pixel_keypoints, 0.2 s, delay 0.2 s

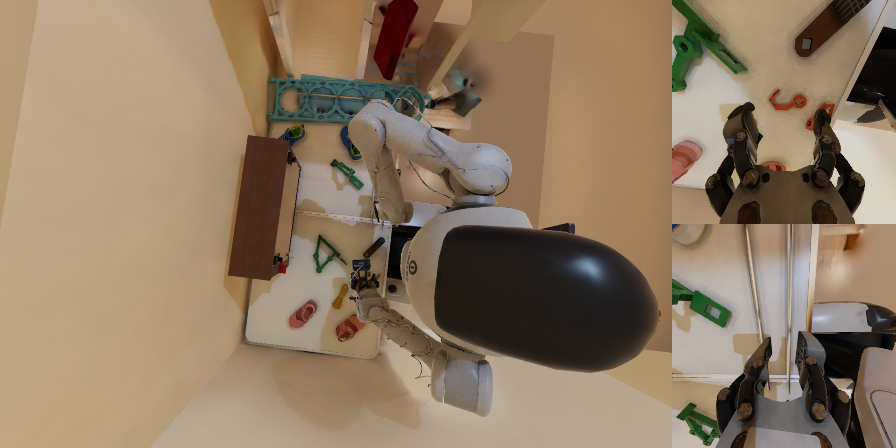R 216 -130 1129, 4 -37 93, 99 12 1, 33. L 115 226 1119, -3 -26 97, 100 -9 1, 76. Camera 1189, 0 -4 -100

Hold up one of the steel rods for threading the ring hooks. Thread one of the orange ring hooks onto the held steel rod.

R553466549544453544555455544 L530595545538574540514577541
